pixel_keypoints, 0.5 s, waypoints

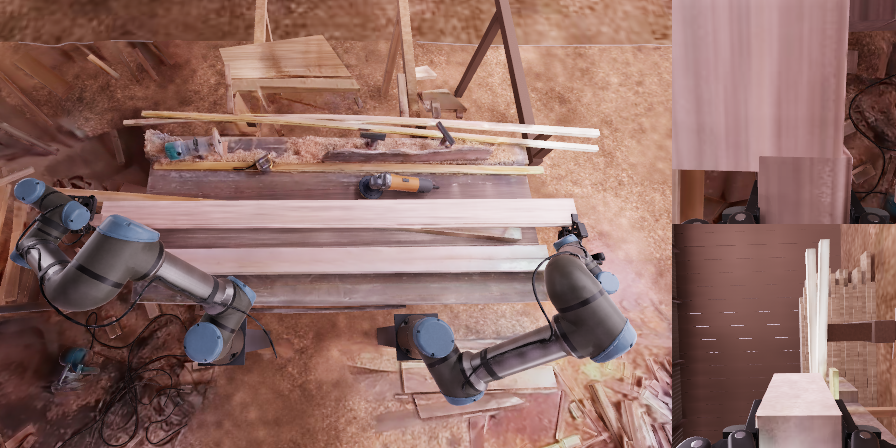R 891 -21 1362, 11 -94 31, -4 31 95, 46. L -893 -7 1326, -1 30 95, 1 95 -30, 49. Camera 1357, 2 -30 -95

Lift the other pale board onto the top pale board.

R738535492737489505733491477 L237480493258501498260490489
